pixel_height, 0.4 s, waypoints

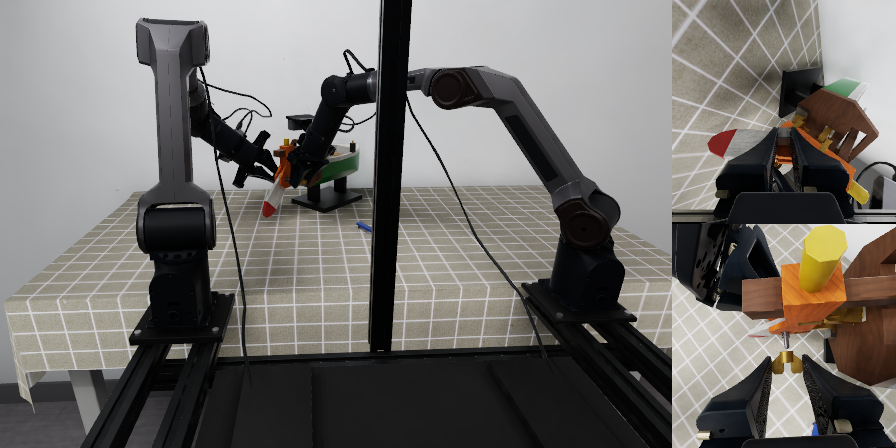R -80 269 943, -40 89 22, 57 5 82, 36. L -144 273 982, 66 66 35, 39 -70 60, 15. Camera 375, 0 37 93, 100 0 0

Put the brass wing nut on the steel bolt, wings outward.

R299179106500500500464 L275176102500500500485
